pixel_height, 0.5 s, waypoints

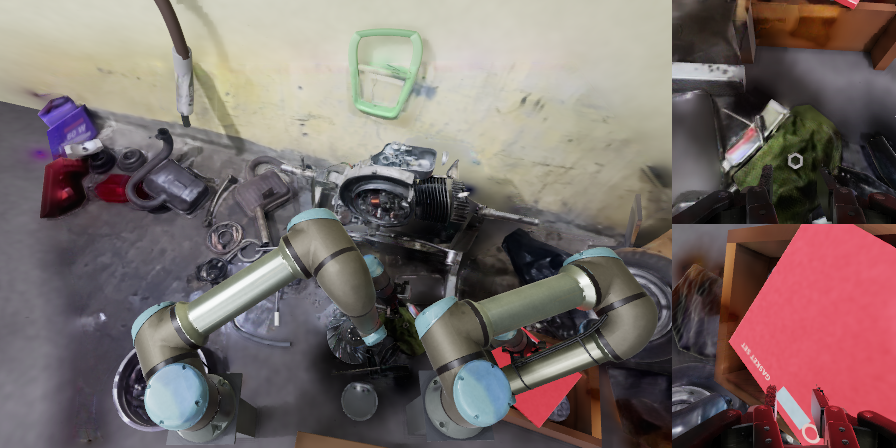R 656 1333 304, 61 79 -7, -78 61 9, 32. L 240 1374 466, 44 88 -17, -29 -4 -96, 38. Camera 1547, 0 85 52, 100 0 0

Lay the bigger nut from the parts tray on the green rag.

done
